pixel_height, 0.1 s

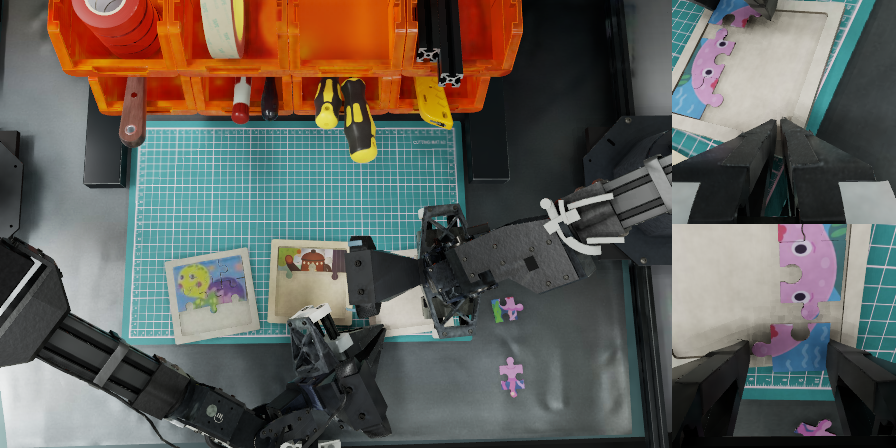R 153 767 81, 3 100 6, -10 -6 99, 39. L 73 771 6, 68 52 52, 44 28 -86, 0. Camera 790, 3 98 19, 100 -3 0

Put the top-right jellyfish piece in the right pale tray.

R431272028499501502496 L373333014499500502500
